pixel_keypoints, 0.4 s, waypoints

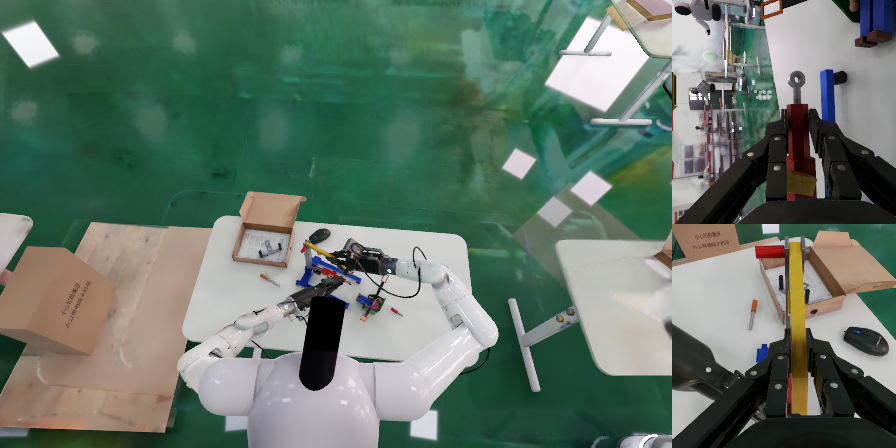R -23 124 1370, -78 -6 62, 44 -76 48, 12. L 17 232 1484, 77 -29 58, -19 75 63, 20. Camera 1495, 1 -52 -85

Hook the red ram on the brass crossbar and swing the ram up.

R520555500493552502495546498 L478601502500587500502580505
